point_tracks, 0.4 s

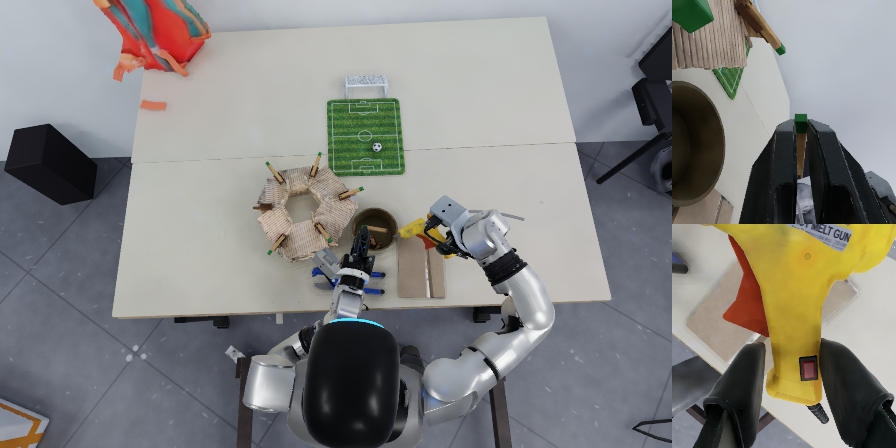R 233 45 927, -28 22 93, 72 -60 36, 29. L 57 16 892, 23 -90 37, 25 -32 -92, 6. Camera 998, 0 -32 -95
0: (476.8, 234.0, 0.814)
1: (436.8, 252.0, 0.918)
2: (451.2, 238.0, 0.935)
10: (351.1, 287.0, 0.847)
11: (365.5, 229.9, 0.880)
12: (361.6, 233.7, 0.904)

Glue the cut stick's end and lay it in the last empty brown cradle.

0: (478.0, 231.8, 0.807)
1: (438.9, 246.3, 0.913)
2: (448.9, 236.8, 0.925)
10: (351.1, 287.0, 0.847)
11: (365.0, 230.3, 0.883)
12: (362.1, 233.2, 0.901)
